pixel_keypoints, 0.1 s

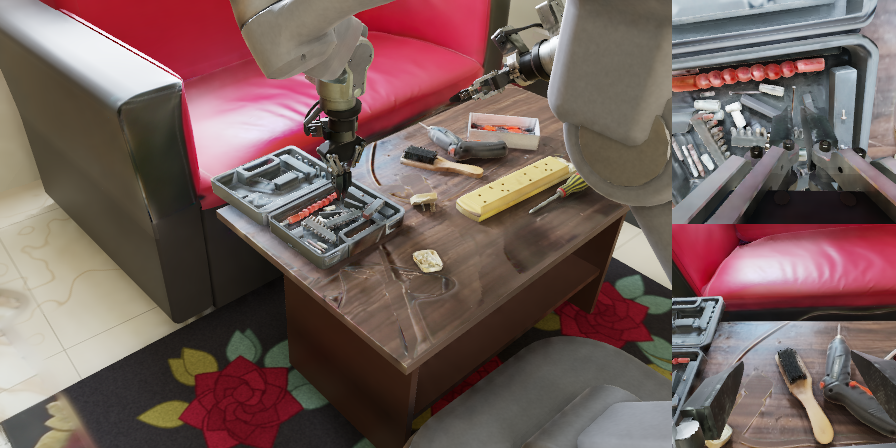R 249 -255 1210, -60 14 79, 67 -45 59, 88. L 11 -56 1200, 0 80 60, 82 -34 46, 10. Camera 705, 0 -80 -59

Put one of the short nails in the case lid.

L506377501512456501499463501
